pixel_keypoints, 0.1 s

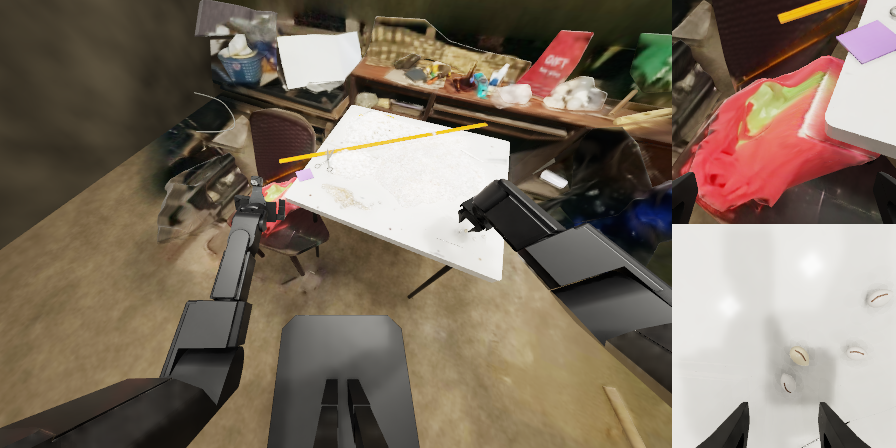R 439 5 631, 9 47 88, 46 76 -45, 38. L -238 -78 638, -8 -45 89, 99 9 13, 99. Base. Camera 594, 0 -50 -86

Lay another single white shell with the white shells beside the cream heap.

R652474503622492506638515498 L420488500 B500500500
